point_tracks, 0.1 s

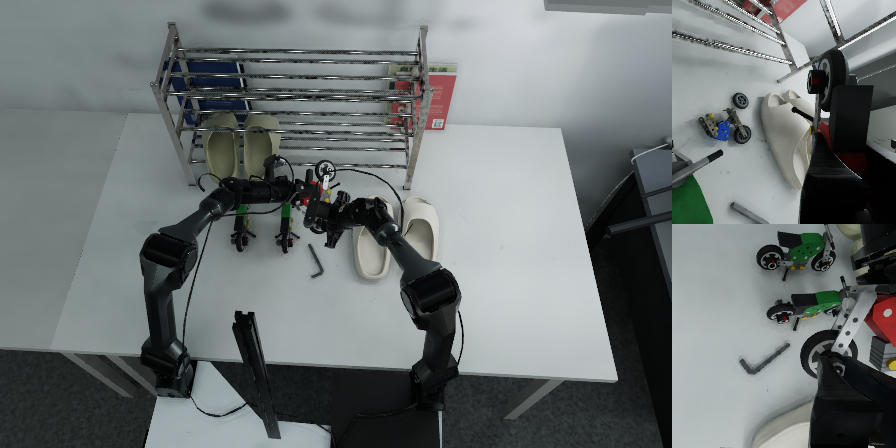R -33 -6 1389, -46 8 88, 23 -95 20, 16. L -58 -87 1413, 88 -6 47, 46 -7 -88, 23. Camera 1351, -1 -51 -86
0: (345.8, 217.4, 1.283)
1: (321.2, 228.3, 1.385)
2: (324.6, 214.9, 1.392)
10: (269.6, 191.6, 1.358)
11: (317.1, 189.2, 1.394)
12: (310.0, 191.2, 1.432)

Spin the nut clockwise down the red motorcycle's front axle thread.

0: (345.0, 217.7, 1.288)
1: (320.6, 227.9, 1.391)
2: (324.1, 215.7, 1.398)
10: (269.6, 191.5, 1.358)
11: (315.2, 189.6, 1.405)
12: (311.8, 190.5, 1.423)
